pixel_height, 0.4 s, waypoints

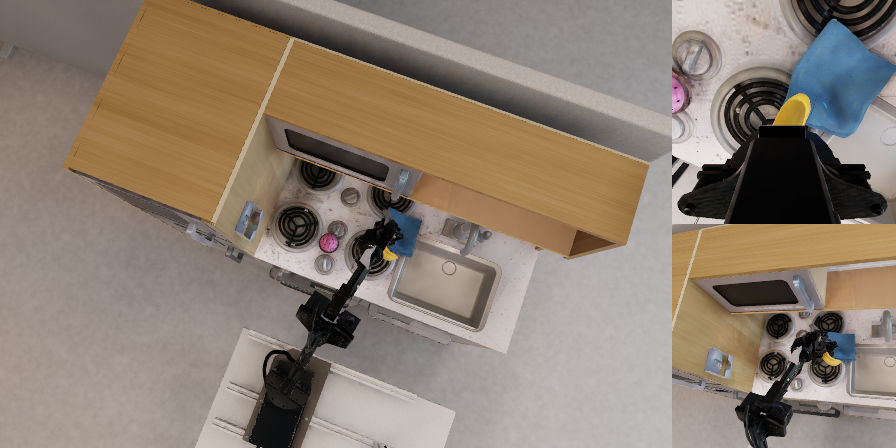R 101 1275 183, 0 100 0, 99 0 15, 24. Camera 1433, -1 98 18, 100 1 0

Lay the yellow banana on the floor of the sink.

R436274130501526499476
